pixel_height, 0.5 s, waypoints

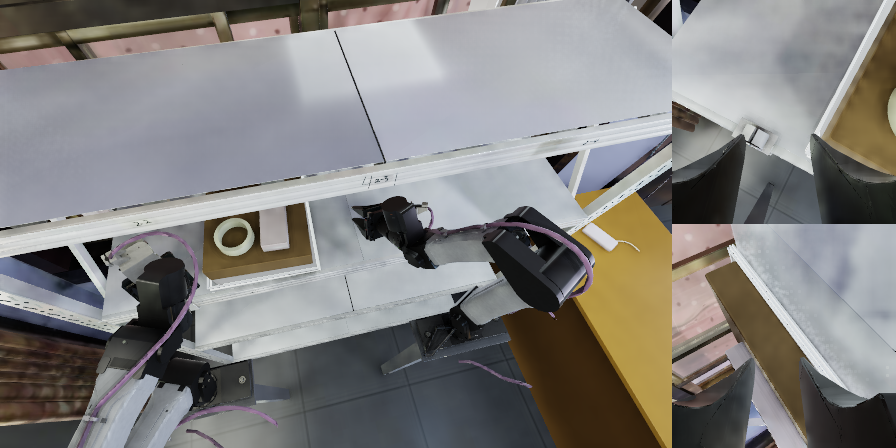R 60 732 437, -39 52 76, 10 84 -53, 33. L -368 655 222, -57 47 68, 76 -1 65, 47. Camera 813, 0 88 48, 100 0 0

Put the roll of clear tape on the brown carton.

R358214081500500500499 L170281156497506500501
